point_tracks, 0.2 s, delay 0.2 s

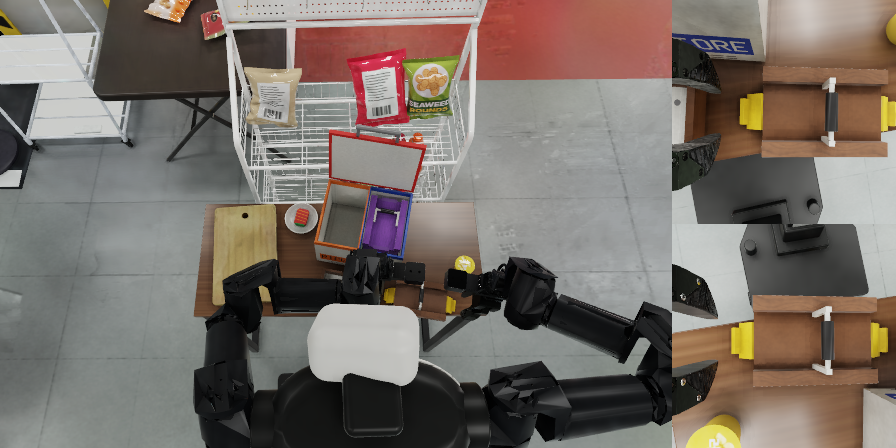R 350 221 1289, -16 35 92, 16 -91 37, 44. L 118 186 1303, 18 40 90, -16 91 -37, 45. Camera 1347, -1 -38 -93
0: (483.1, 295.3, 1.178)
1: (462.8, 315.8, 1.277)
2: (464.3, 293.0, 1.301)
10: (374.1, 278.3, 1.194)
11: (377.1, 302.3, 1.291)
12: (380.0, 279.7, 1.315)

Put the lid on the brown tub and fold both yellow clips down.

0: (483.1, 295.3, 1.178)
1: (462.8, 316.0, 1.277)
2: (464.2, 292.9, 1.301)
10: (374.0, 278.8, 1.198)
11: (377.0, 302.8, 1.294)
12: (379.9, 280.0, 1.319)
